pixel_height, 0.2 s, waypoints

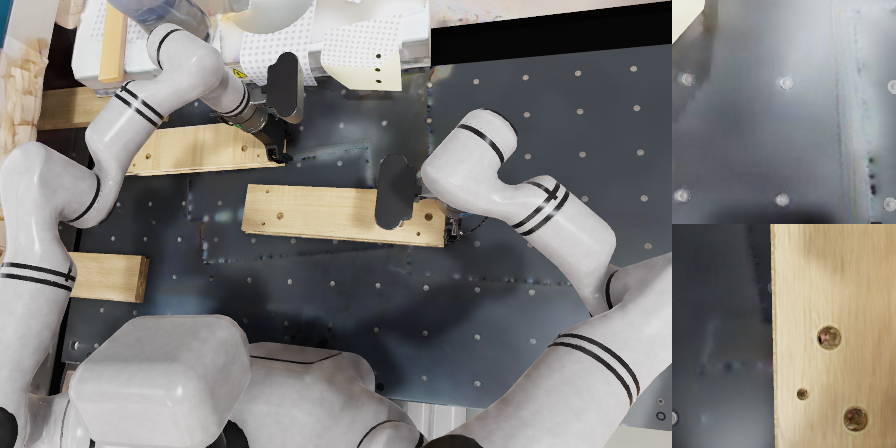R 2 736 152, -6 100 0, 12 1 99, 49. L -299 735 315, 1 100 3, -2 3 -100, 40. Camera 752, -26 95 20, 96 26 0

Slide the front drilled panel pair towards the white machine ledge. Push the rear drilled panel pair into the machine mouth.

R414217017501496501501 L255151017496500508499
